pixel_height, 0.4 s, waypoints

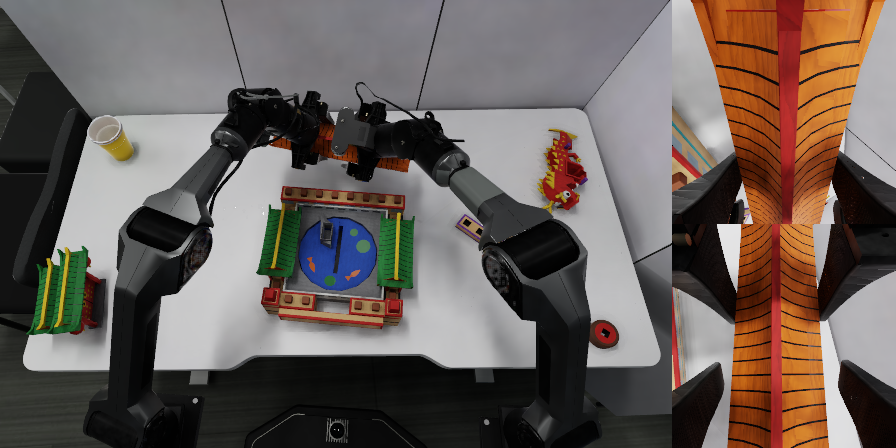R 20 713 507, -43 76 49, 22 -44 87, 85. L -38 722 525, 43 84 33, 22 -45 87, 66. Camera 852, -2 91 42, 100 2 0

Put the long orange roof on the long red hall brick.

R349144131500499500501 L323139130500500500460
